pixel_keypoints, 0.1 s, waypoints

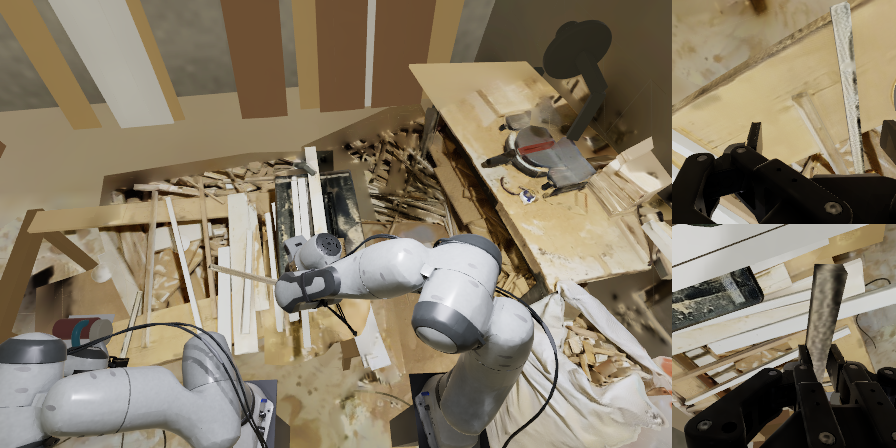R -168 190 1186, -44 41 80, -22 81 -54, 17. L -749 453 1253, 3 25 97, -97 -23 9, 88. Camera 1461, 0 -54 -84

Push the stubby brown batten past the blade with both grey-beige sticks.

R468565483456576482454586490 L254712500262700499293709503
